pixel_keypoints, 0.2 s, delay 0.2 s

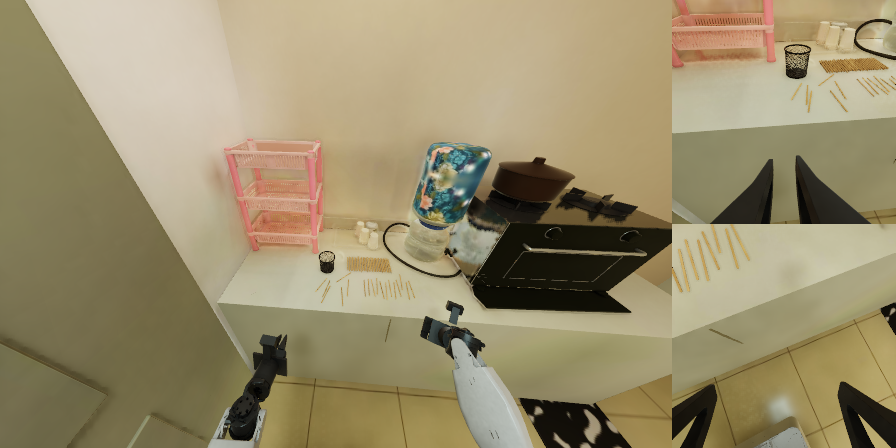R 360 373 646, 24 35 91, 89 29 -35, 89. L -180 386 633, 15 -29 94, 99 11 -12, 17. Base. Camera 853, 2 -83 -56

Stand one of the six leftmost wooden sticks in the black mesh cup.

R615672500587650500621673500 L429727500453672499441669501 B514487500
